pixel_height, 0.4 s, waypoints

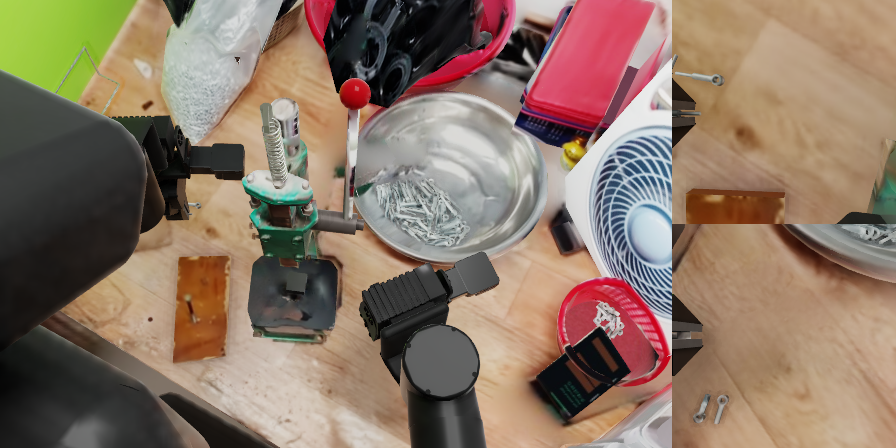R 80 885 258, 0 99 12, 41 11 -91, 5. L -254 907 458, 1 100 0, 3 0 -100, 5. Camera 947, 0 90 43, 100 0 0

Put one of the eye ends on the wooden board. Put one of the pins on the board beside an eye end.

R275318089538522513495 L179212040500500500495
